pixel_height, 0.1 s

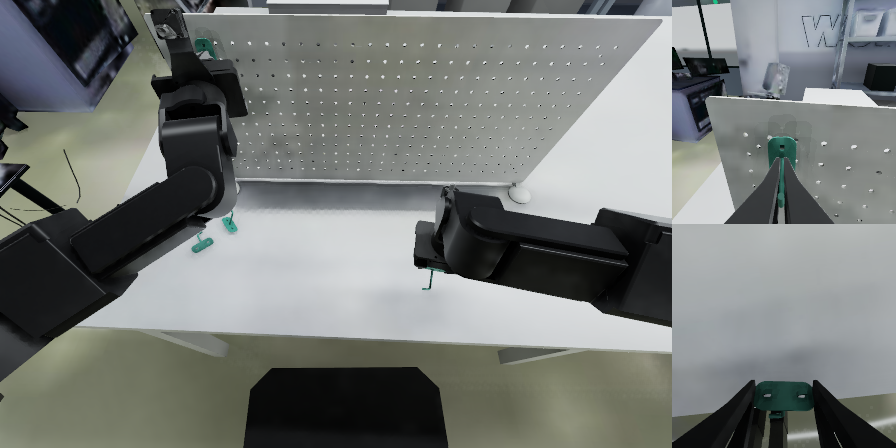R 174 503 207, 0 100 0, 98 0 -19, 44. L -189 254 423, -17 0 98, 98 1 17, 3. Base. Camera 589, 0 86 50, 100 0 0

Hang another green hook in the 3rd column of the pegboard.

R434265086500500500489 L209060333497501499497 B500500500
